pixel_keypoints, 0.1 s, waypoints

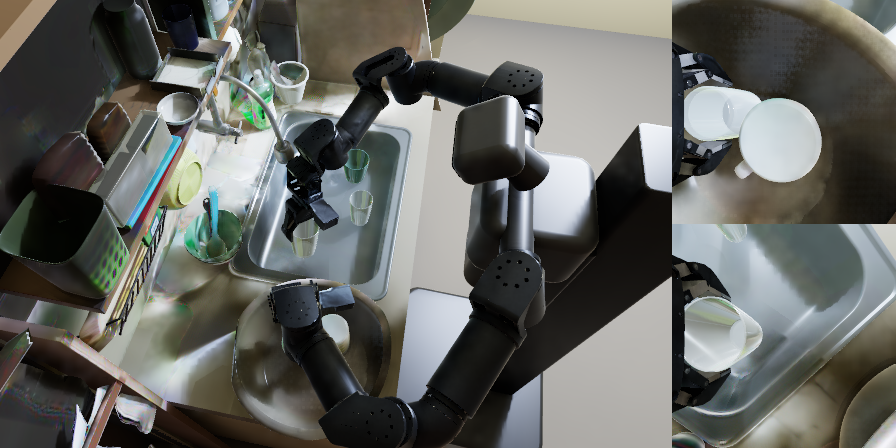R -90 24 1371, -5 70 71, -82 38 -43, 83. L -93 262 1185, -4 55 83, 25 81 -53, 70. Camera 1336, 0 -52 -85

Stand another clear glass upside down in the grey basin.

R471459492482503486456520487 L459633500466693497457634503
